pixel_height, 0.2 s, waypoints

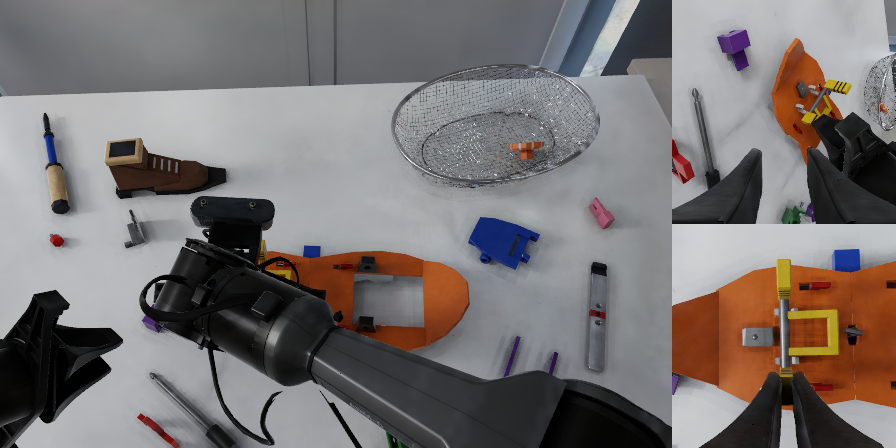R -92 553 273, 2 91 42, 100 1 -5, 8. L -221 492 186, 49 67 56, 44 -74 50, 28. Camera 643, 0 83 56, 100 0 0

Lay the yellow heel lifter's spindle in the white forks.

R256300082500500500492 L098353151500500499499
